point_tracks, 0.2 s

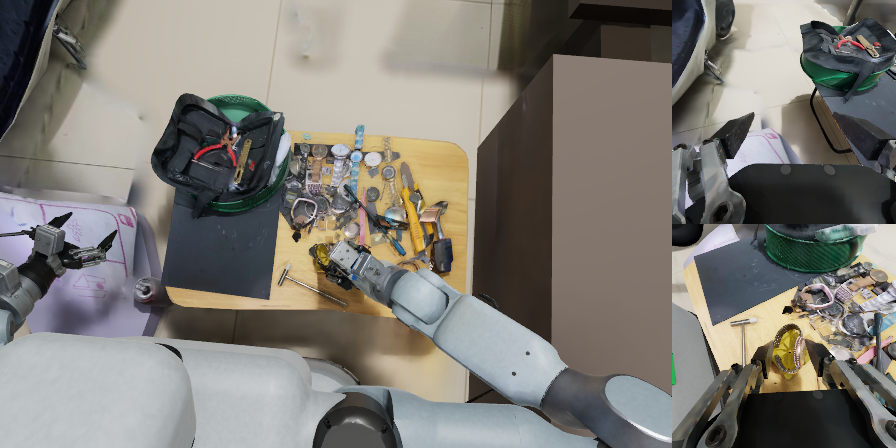R -20 67 1085, -54 -20 81, 54 -83 15, 46. L -494 -5 1031, 29 -61 74, 93 35 -8, 101. Camera 1120, 0 -19 -98
0: (359.2, 270.4, 0.988)
1: (318.4, 267.8, 1.080)
2: (335.0, 242.1, 1.090)
10: (53.2, 260.4, 0.942)
11: (121.3, 232.0, 1.026)
12: (68.1, 211.4, 1.036)

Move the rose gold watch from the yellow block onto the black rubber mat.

0: (358.9, 269.9, 0.975)
1: (319.6, 265.3, 1.069)
2: (332.9, 244.8, 1.078)
